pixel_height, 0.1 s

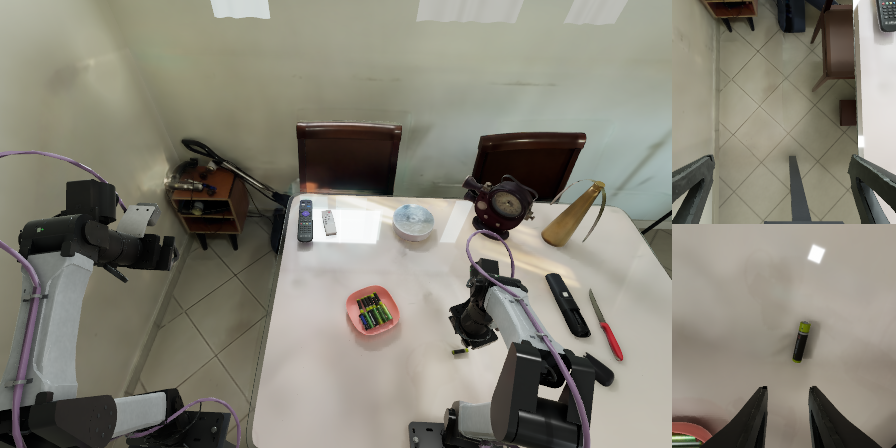R 320 808 313, 3 100 1, 32 0 -95, 26. L -389 580 402, 1 88 48, 100 2 -5, 90. Camera 885, 0 76 64, 100 0 0

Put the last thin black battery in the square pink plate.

R468341081501516503501 L153255305500500500501
